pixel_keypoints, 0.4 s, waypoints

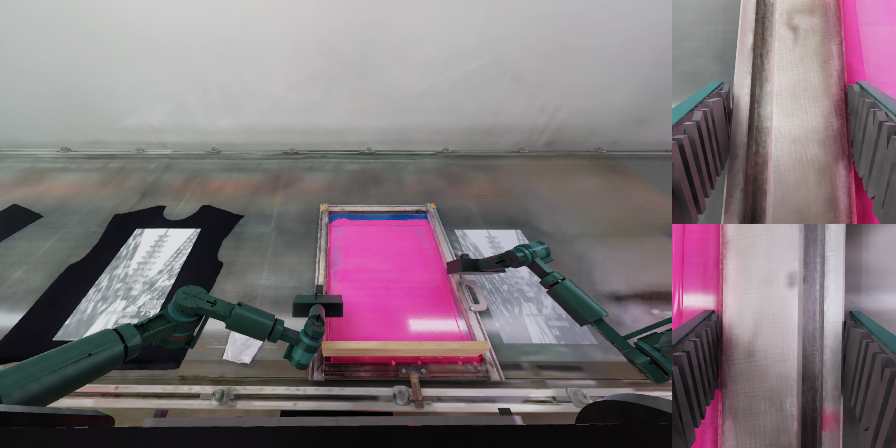R 473 187 904, -4 31 95, 100 2 3, 46. L -57 260 838, -2 4 100, 100 1 2, 45. Base. Camera 833, 0 -66 -75

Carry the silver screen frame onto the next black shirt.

R636544426615553437620553434 L467581462475572466470571469 B500500500
